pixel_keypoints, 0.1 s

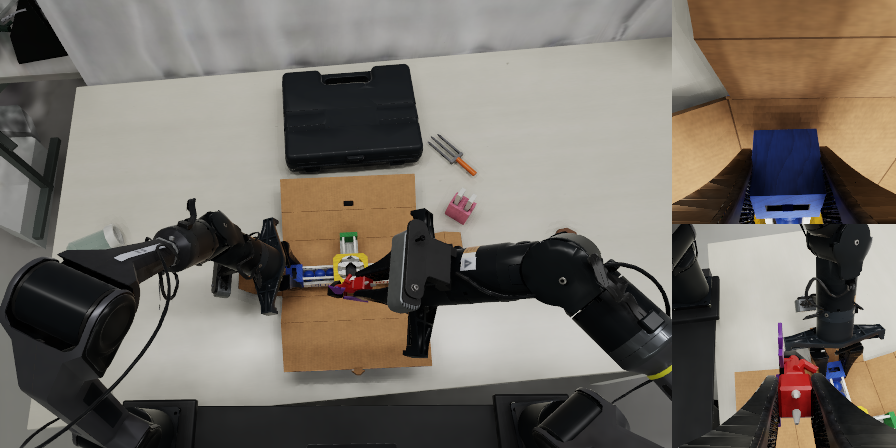R 38 72 582, -77 15 62, 11 -93 36, 17. L -77 92 868, 48 33 81, -5 -91 40, 32. Camera 868, -2 -39 -92

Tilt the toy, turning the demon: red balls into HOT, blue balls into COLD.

R633583481532600481535574470 L414548500456569493456584508
